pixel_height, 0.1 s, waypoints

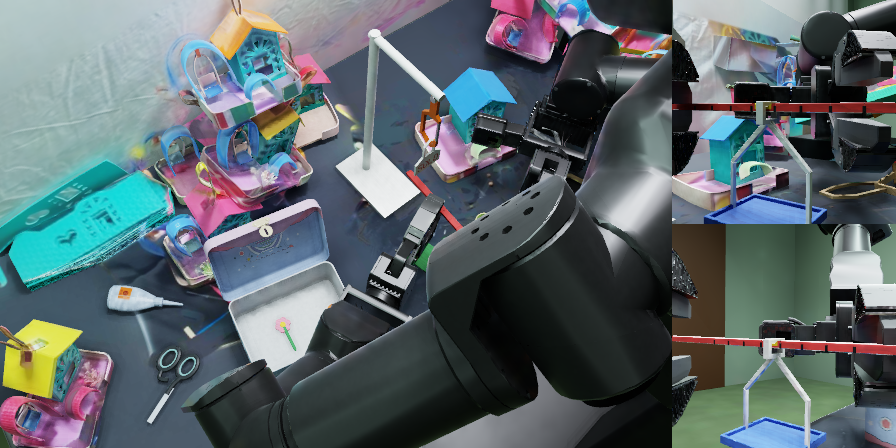R 255 951 452, -41 1 -91, -1 100 1, 28. L 143 955 527, 49 1 87, 0 100 -1, 4. Camera 1084, 0 89 46, 100 0 0

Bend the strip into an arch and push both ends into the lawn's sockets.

R515253132499501499499 L433209129500500500496
